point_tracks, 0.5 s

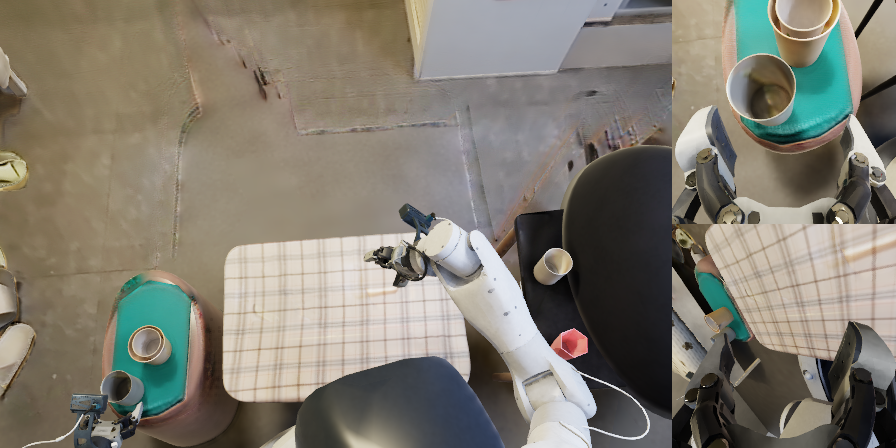R 100 95 1216, -50 18 85, 80 48 37, 82. L -488 406 1237, 2 -49 87, 100 3 -1, 95. Camera 1375, -1 -41 -91
0: (414.3, 260.3, 1.114)
1: (362.9, 256.2, 1.198)
2: (398.3, 277.0, 1.235)
10: (98.6, 448.5, 1.133)
11: (145.2, 404.4, 1.237)
12: (94.5, 402.9, 1.238)

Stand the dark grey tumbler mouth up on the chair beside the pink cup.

0: (414.2, 260.3, 1.114)
1: (362.7, 256.1, 1.197)
2: (398.4, 277.2, 1.235)
10: (102.0, 459.1, 1.165)
11: (144.0, 410.8, 1.266)
12: (93.8, 413.0, 1.265)
